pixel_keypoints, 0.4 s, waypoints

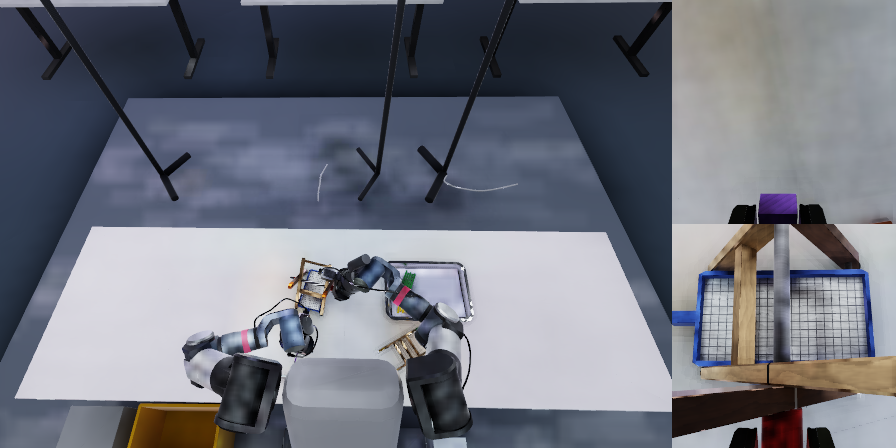R -1 249 1355, -48 35 81, 27 -82 51, 22. L -138 456 1291, 1 52 85, 97 21 -14, 17. Camera 1400, -1 -53 -85

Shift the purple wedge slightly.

R515585500499599504500592496 L459673501466685502460685499
